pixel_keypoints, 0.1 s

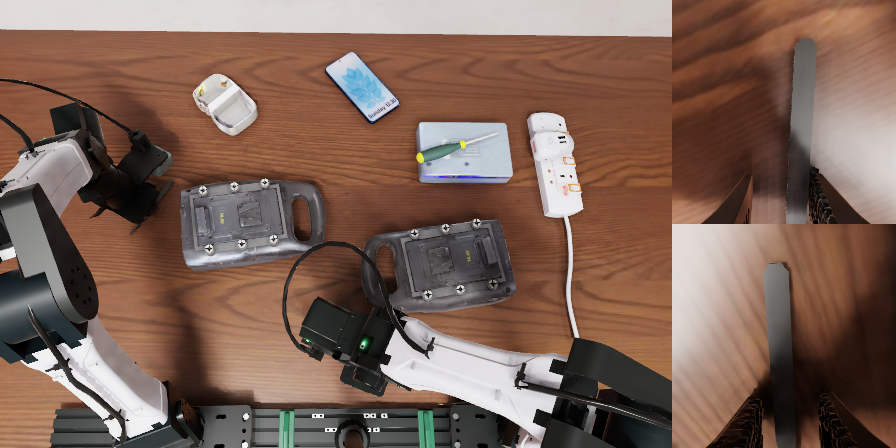R 52 216 750, -1 33 94, 35 -88 31, 24. L -341 -34 830, 6 20 98, 87 47 -15, 24. Camera 792, 1 -33 -94

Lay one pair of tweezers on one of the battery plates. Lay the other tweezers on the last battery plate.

R538691504529714506535686501 L277448508319483507306472505
